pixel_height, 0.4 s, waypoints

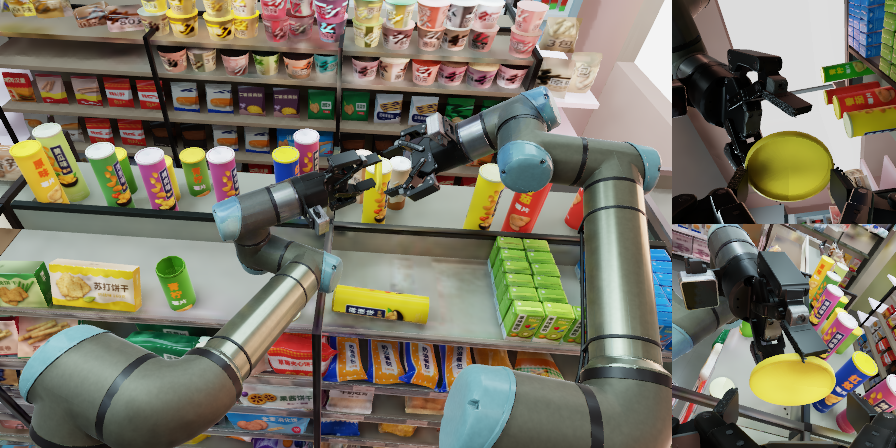R 117 567 743, -77 60 20, -3 -36 93, 87. L 91 563 747, 91 -8 42, 0 98 20, 69. Camera 939, 2 69 72, 100 -3 0

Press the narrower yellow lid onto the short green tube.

R382175370500500500501 L374171376500500500481
